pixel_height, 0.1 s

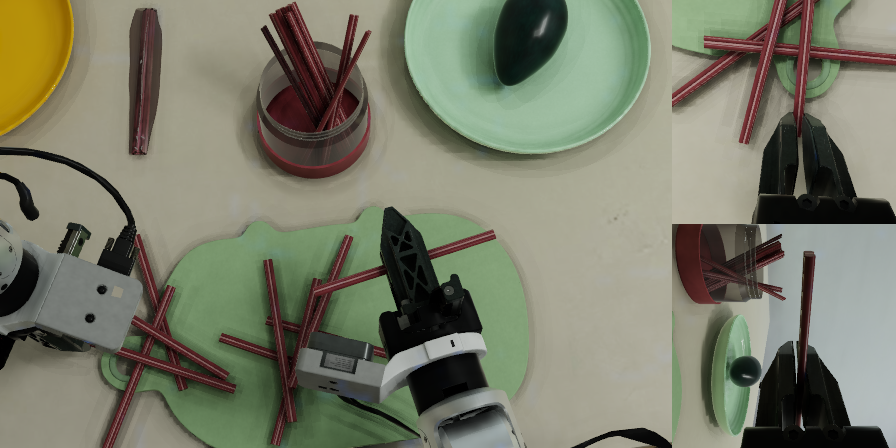R 27 727 278, -29 0 96, -1 -100 0, 2. L -200 811 224, 28 95 -10, -31 -1 -95, 5. Camera 833, -2 93 36, 100 2 0

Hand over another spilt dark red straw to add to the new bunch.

R393224106500500500498 L081336027500500500495
